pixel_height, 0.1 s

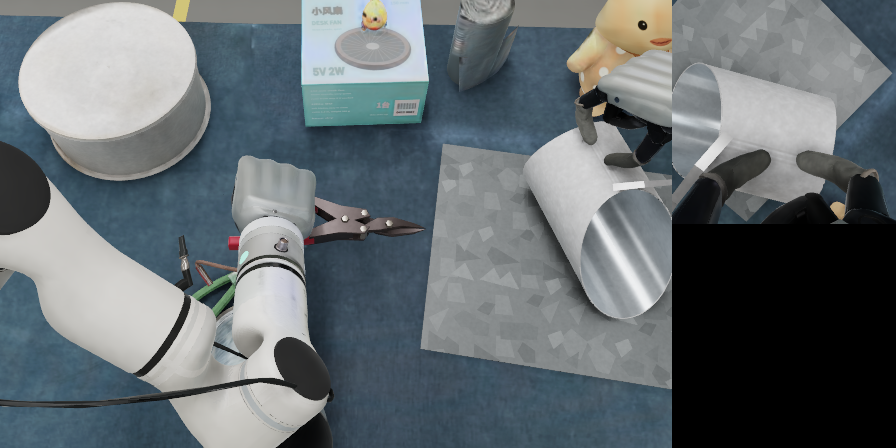R 303 623 385, -17 98 -11, -56 0 83, 20, tips 11 99 112, 1 121 140, -13 87 93, -29 86 83, -46 85 74. L -57 661 288, -2 100 -7, 3 7 100, 14, tips -14 102 112, 1 122 141, 11 88 85, 26 89 73, 44 91 67. Camera 751, 0 91 42, 100 0 0

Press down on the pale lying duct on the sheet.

R602151125499501500499 L330241088499525500486i500500500
